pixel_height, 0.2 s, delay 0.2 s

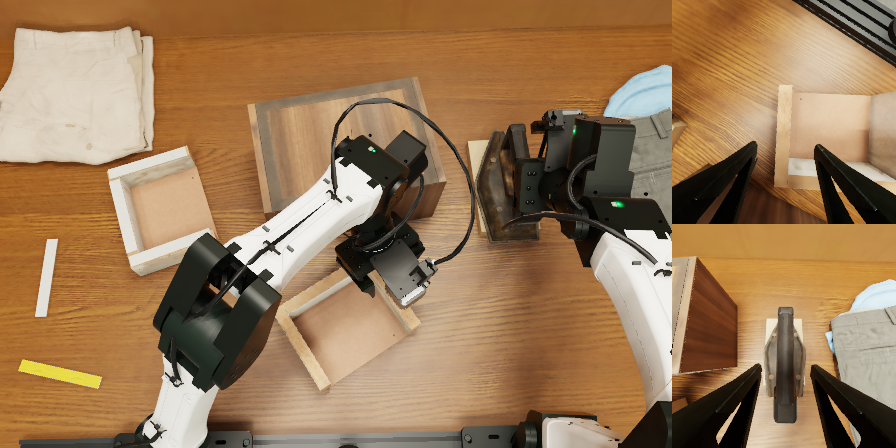R 282 740 355, -2 78 63, 100 -1 5, 54. L 70 814 216, 23 91 -35, -83 0 -56, 60. Camera 907, -1 94 35, 100 1 0

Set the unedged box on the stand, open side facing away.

R536171167500500500501 L390281093499503500501
